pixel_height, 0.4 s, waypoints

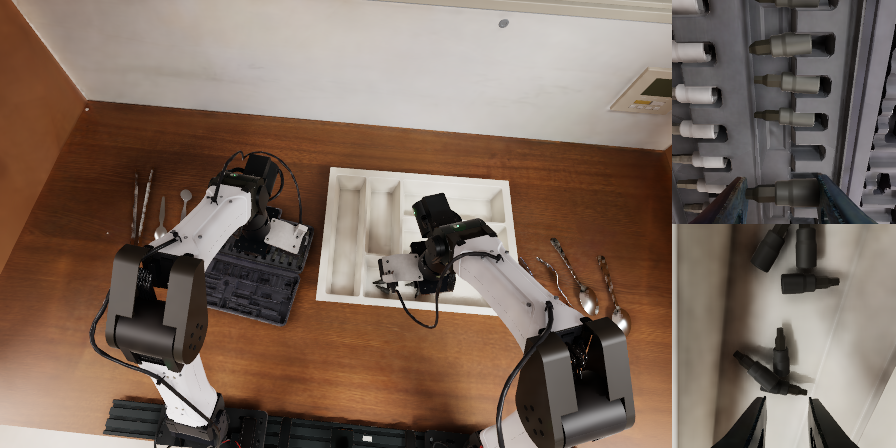R 191 779 246, -2 100 8, -12 -9 99, 22. L -146 789 322, 0 100 4, -23 4 -97, 34. Camera 845, 2 90 43, 100 -2 0

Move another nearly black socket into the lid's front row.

R422277070494538505499 L264244057501500499494
